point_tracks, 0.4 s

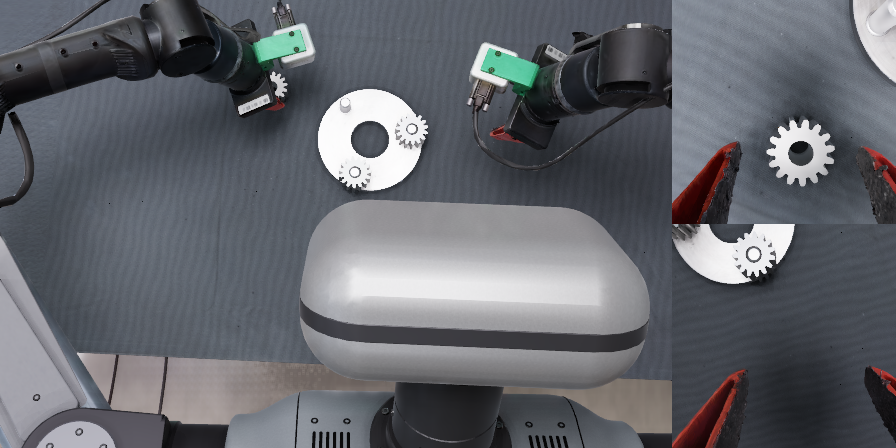R 208 -135 984, -31 1 95, 39 -91 14, 61. L -87 -184 1076, 33 4 94, 29 95 -14, 61. Camera 1082, 0 -15 -99
0: (571.4, 92.4, 0.870)
1: (499.9, 140.0, 0.978)
2: (524.7, 78.6, 0.990)
10: (226.2, 60.5, 0.963)
11: (277.6, 110.2, 1.070)
12: (259.7, 52.2, 1.082)

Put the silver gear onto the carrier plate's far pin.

0: (571.6, 92.5, 0.870)
1: (500.0, 140.2, 0.978)
2: (525.0, 78.6, 0.990)
10: (231.5, 68.3, 0.984)
11: (281.3, 116.8, 1.091)
12: (263.6, 59.7, 1.103)
